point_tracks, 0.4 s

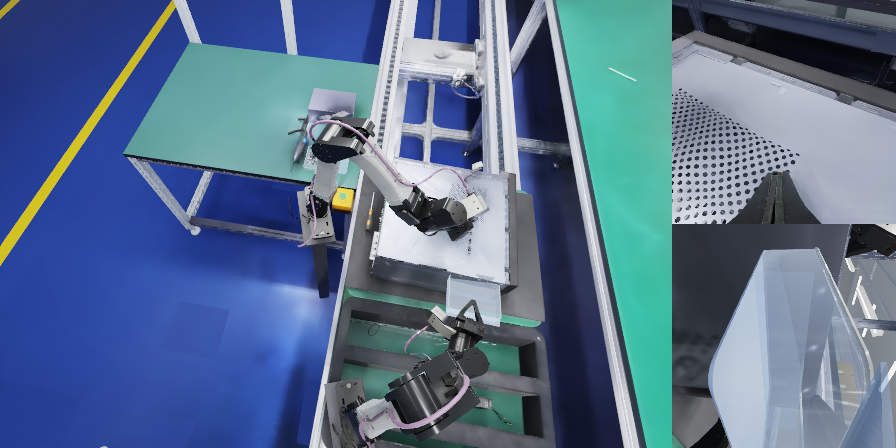R 349 217 905, 41 -74 54, 2 -58 -81, 30. L 388 -15 984, 87 -4 49, 30 84 -46, 0. Camera 1035, 0 -47 -88
0: (460.2, 350.5, 0.840)
1: (467.2, 311.0, 0.925)
2: (473.6, 303.7, 0.885)
10: (442.7, 220.3, 0.925)
11: (475.0, 221.7, 0.979)
12: (471.7, 215.8, 0.988)

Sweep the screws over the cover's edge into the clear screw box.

0: (460.5, 349.2, 0.841)
1: (469.1, 307.6, 0.913)
2: (471.7, 304.6, 0.897)
10: (447.8, 225.6, 0.927)
11: (481.7, 245.0, 0.958)
12: (481.9, 238.6, 0.967)
